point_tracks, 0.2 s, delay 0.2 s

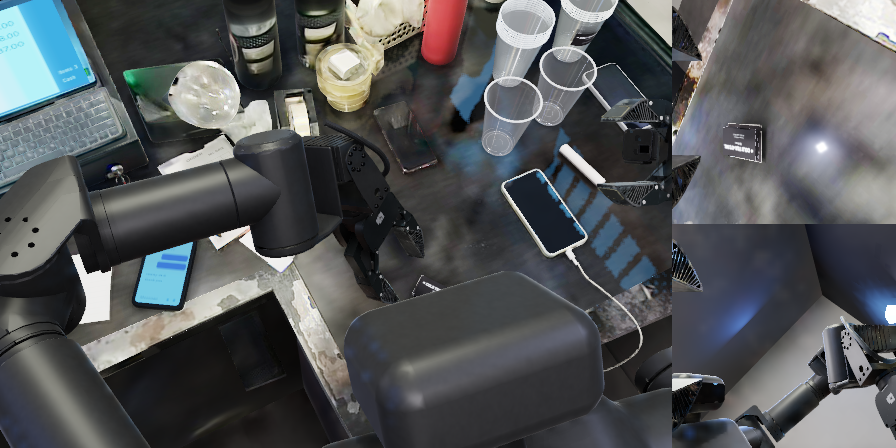R 295 -70 731, -89 6 -46, -1 99 14, 68. L 95 74 951, 44 62 65, 48 -77 42, 74. Camera 981, 0 -48 -88
0: (683.1, 156.8, 0.786)
1: (612.7, 117.2, 0.725)
2: (607.5, 199.3, 0.737)
10: (368.7, 223.8, 0.874)
11: (418.5, 250.6, 0.971)
12: (389.2, 304.7, 0.932)

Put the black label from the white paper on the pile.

0: (682.9, 156.9, 0.786)
1: (612.4, 117.3, 0.725)
2: (607.3, 199.4, 0.737)
10: (331.6, 224.6, 0.852)
11: (389.1, 247.5, 0.952)
12: (351.8, 312.7, 0.906)
